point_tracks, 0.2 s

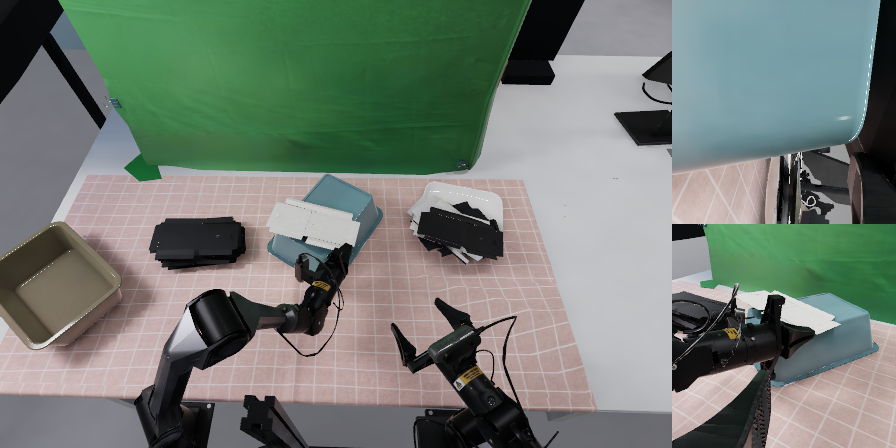R 160 182 748, -48 -62 61, 87 -41 27, 100. L 26 64 964, 42 -65 63, 7 -67 -74, 1. Camera 941, 0 -56 -83
0: (460.9, 370.7, 0.675)
1: (393.0, 332.5, 0.732)
2: (443.3, 303.4, 0.765)
10: (325.5, 285.6, 0.889)
11: (346.7, 246.8, 0.957)
12: (346.0, 251.9, 0.972)

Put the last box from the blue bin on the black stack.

0: (460.9, 370.6, 0.675)
1: (393.0, 332.4, 0.732)
2: (443.2, 303.3, 0.765)
10: (321.6, 285.9, 0.871)
11: (343.2, 245.4, 0.936)
12: (342.5, 250.5, 0.952)
